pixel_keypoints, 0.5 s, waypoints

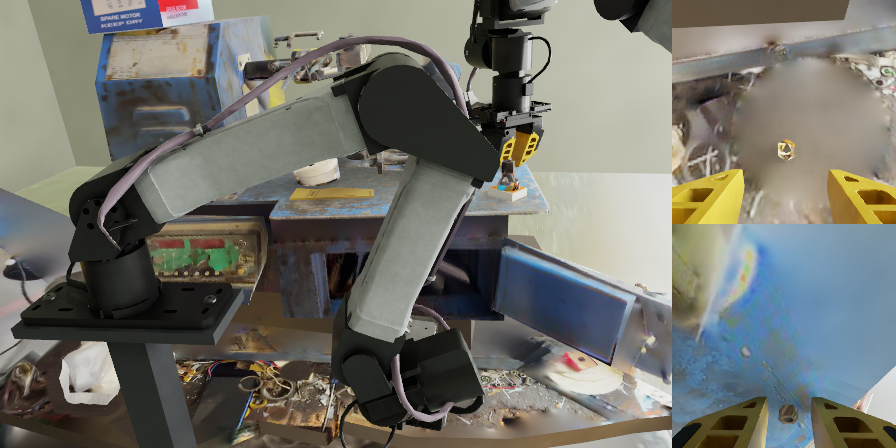R 278 -101 854, 9 92 37, 93 -22 30, 21. L 105 229 724, 30 26 92, 94 7 -33, 42. Camera 545, -9 -91 -40

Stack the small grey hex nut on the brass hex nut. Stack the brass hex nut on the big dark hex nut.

R682230450658354467687345476 L560756500598757501557745499
